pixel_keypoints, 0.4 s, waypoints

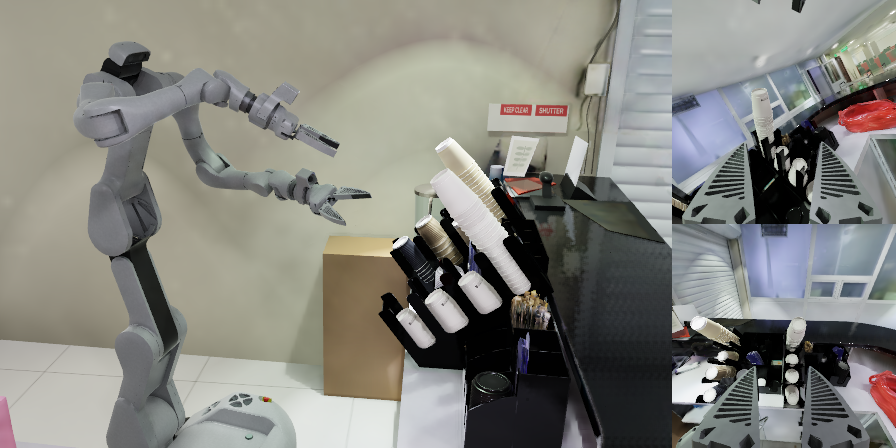R -10 -205 1785, 88 47 8, -9 34 -94, 77. L 57 -46 1934, 70 25 -67, -63 66 -41, 109. Base. Camera 1018, 0 -94 -34

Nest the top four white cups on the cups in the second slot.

R457355500498381502495394498 L491463500505501499534454502 B521502498
